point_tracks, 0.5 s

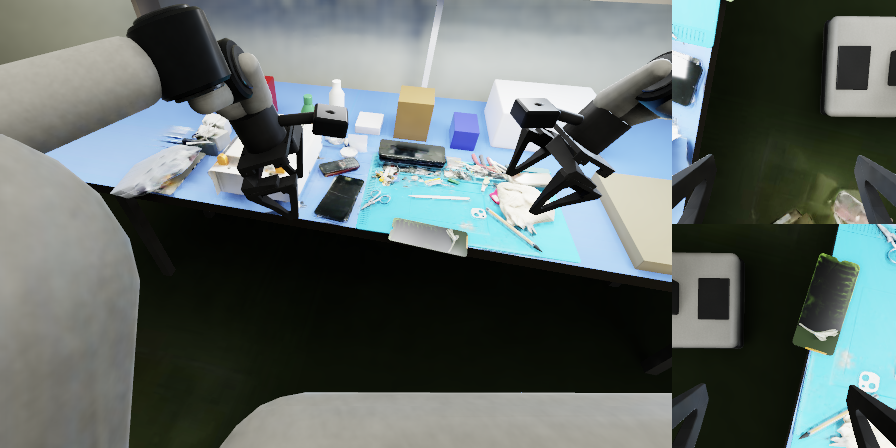R 287 -55 503, -45 63 63, 1 -70 71, 89. L -62 -48 488, 31 67 68, 1 71 -70, 89. Base. Camera 511, 0 -70 -71
0: (601.1, 122.4, 0.427)
1: (541.2, 212.1, 0.464)
2: (512.2, 166.8, 0.542)
10: (255.0, 119.5, 0.406)
11: (290.4, 217.2, 0.450)
12: (296.5, 169.1, 0.526)
base: (0.000, 0.000, 0.000)

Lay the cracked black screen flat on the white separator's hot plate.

0: (601.1, 122.5, 0.428)
1: (541.3, 212.3, 0.464)
2: (512.1, 167.0, 0.542)
10: (255.1, 119.6, 0.406)
11: (290.4, 217.3, 0.450)
12: (296.5, 169.3, 0.526)
base: (0.025, -0.004, 0.005)
